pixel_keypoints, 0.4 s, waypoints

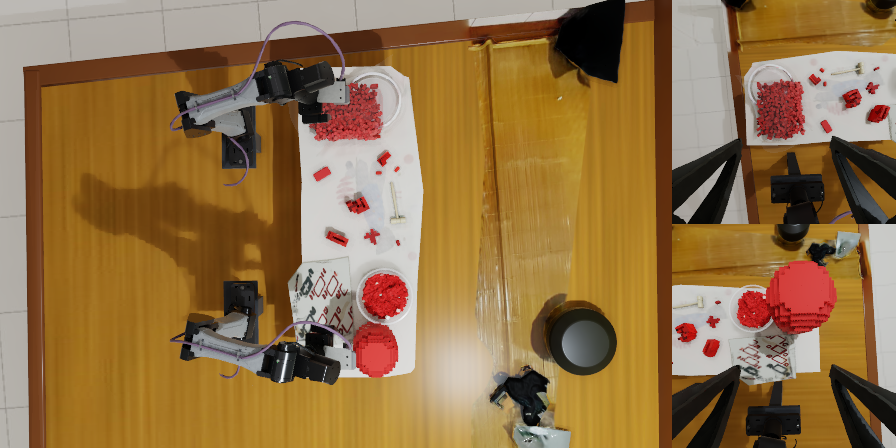R -5 321 1705, 49 0 87, 0 100 0, 90. L -24 -320 1705, 47 1 88, 0 100 -2, 90. Camera 1996, -4 0 -100

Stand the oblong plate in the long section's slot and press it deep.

L470306508488343510493304509
